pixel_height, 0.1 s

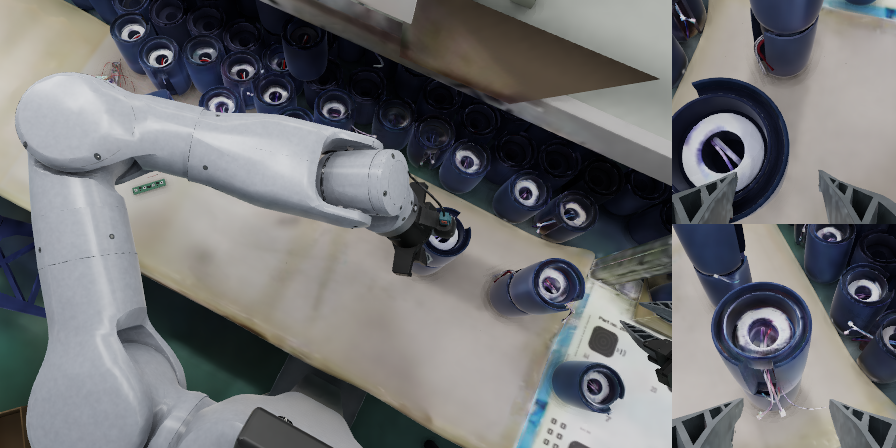R 441 703 41, -38 79 48, 79 0 62, 40. L 149 754 157, 49 86 -12, -22 -1 -98, 39. Camera 1008, 0 97 25, 100 0 0

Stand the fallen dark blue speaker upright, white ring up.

R637316305500500500501 L393226263502495500501
